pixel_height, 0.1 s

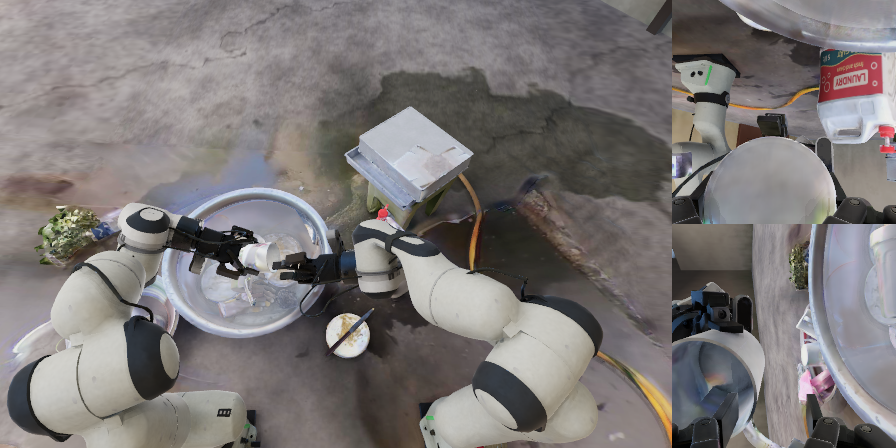R -156 947 463, -97 23 5, 23 97 -4, 54. L -203 918 482, 92 37 -15, 13 7 99, 77. Camera 1282, 0 84 55, 100 0 0

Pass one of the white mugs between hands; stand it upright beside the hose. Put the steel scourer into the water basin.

R278268342503502502501 L263263367498497502460
